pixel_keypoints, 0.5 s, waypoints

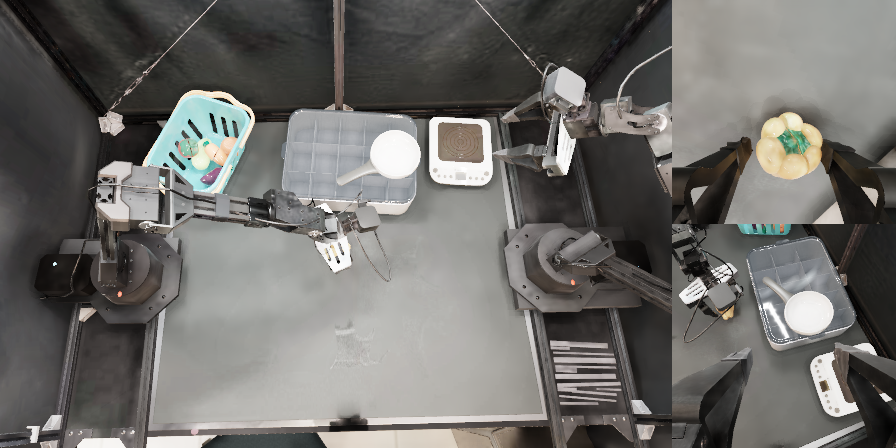R 283 -148 798, -74 -2 67, 30 -91 31, 71. L 0 58 1092, 19 28 94, -36 -87 33, 68. Camera 1069, 0 -35 -94

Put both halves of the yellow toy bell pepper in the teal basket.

R744357500662404500672336500 L489517504493516502506560505
